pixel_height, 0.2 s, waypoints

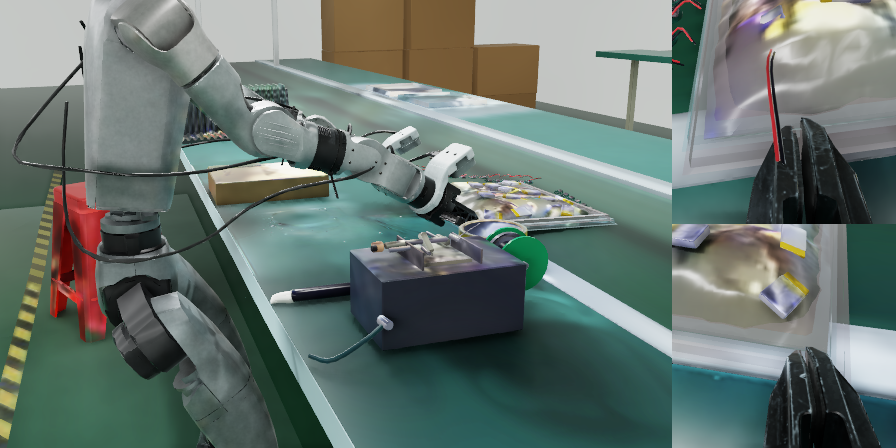R 204 319 1099, 76 53 38, 45 1 -89, 0. L 151 324 1292, 84 53 11, 14 -1 -99, 0. Camera 337, -1 28 96, 100 2 0

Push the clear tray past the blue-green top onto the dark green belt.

R474220021501500500500 L424193017500500499500
